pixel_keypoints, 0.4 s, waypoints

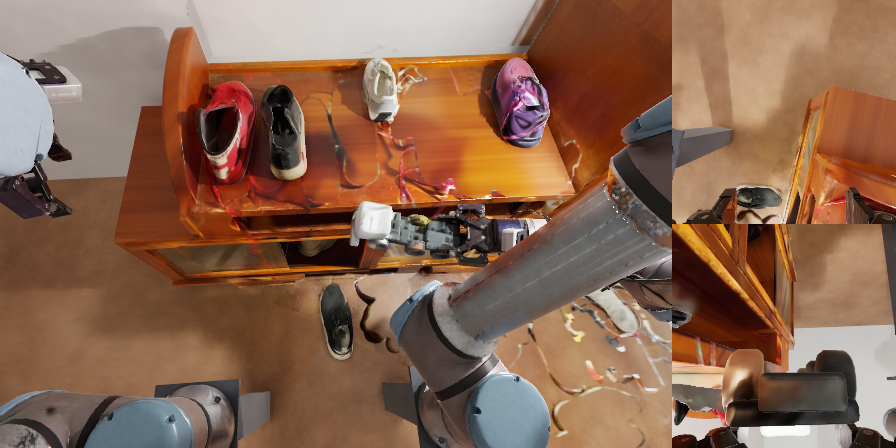R 233 22 782, -97 -3 23, -12 91 -41, 72. L -382 -55 486, -6 42 90, -28 -88 39, 87. Camera 1420, 2 -41 -91

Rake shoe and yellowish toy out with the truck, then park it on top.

R658539547604518539603549561 L160357500232395502230493498
